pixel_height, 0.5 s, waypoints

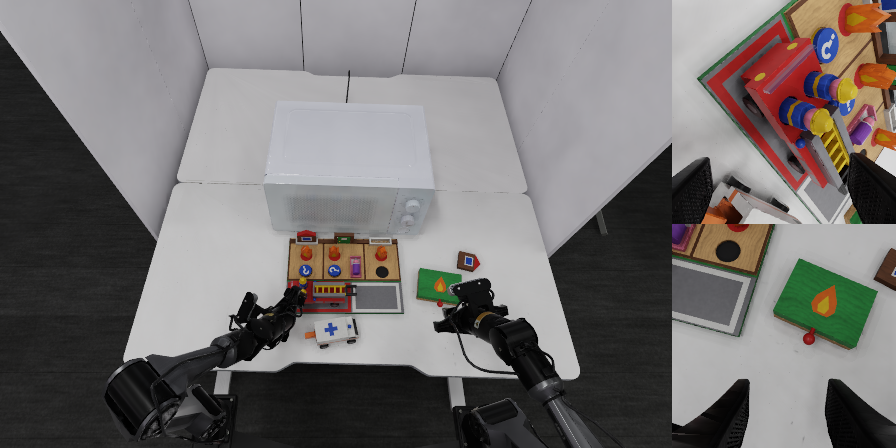R 300 879 309, -13 84 52, 97 0 24, 43. L -81 974 344, 33 76 56, 40 -65 65, 76. Camera 1073, 2 85 52, 100 -2 0

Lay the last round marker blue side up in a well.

R456310194500500500501 L283330080535540569501
